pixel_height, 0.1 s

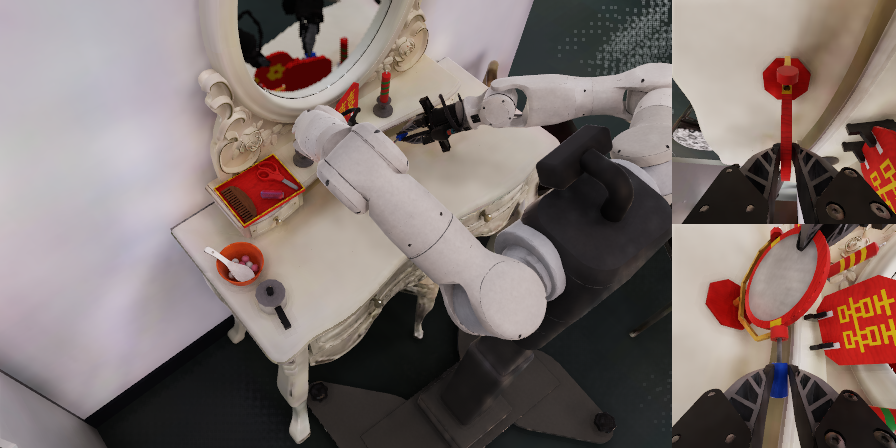R 172 1108 948, -82 57 9, -47 -75 46, 15. L 73 1068 853, 40 80 44, -75 1 66, 9. Camera 1357, 0 85 52, 100 0 0

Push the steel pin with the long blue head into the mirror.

R404137246500500500485 L368155289500500500491
